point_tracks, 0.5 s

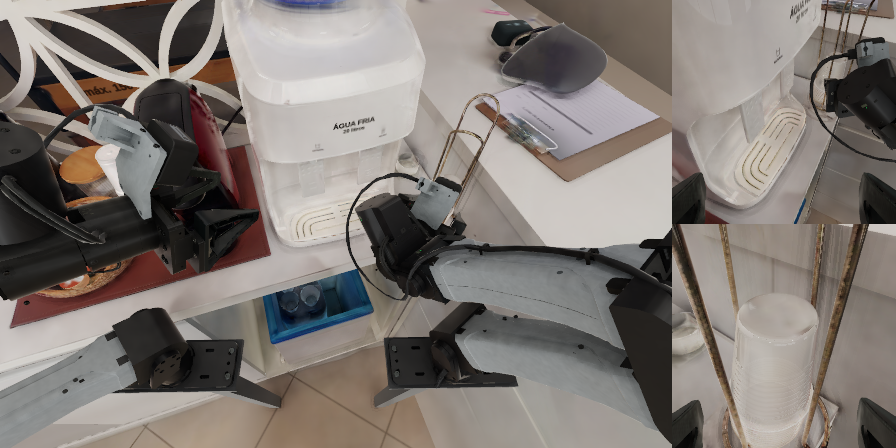R 190 -29 578, 55 -48 68, 82 45 -35, 77. L -127 -31 353, 66 -33 67, 70 60 -39, 77. Camera 571, 0 -55 -83
0: (411.5, 241.7, 0.496)
1: (412.5, 197.9, 0.594)
2: (460.4, 220.3, 0.561)
10: (106.5, 233.0, 0.273)
11: (251.6, 221.7, 0.335)
12: (205.2, 174.9, 0.372)

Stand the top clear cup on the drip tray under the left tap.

0: (411.8, 241.8, 0.518)
1: (413.4, 197.0, 0.612)
2: (460.0, 219.2, 0.579)
10: (106.5, 233.1, 0.273)
11: (251.5, 221.7, 0.335)
12: (205.3, 174.9, 0.372)
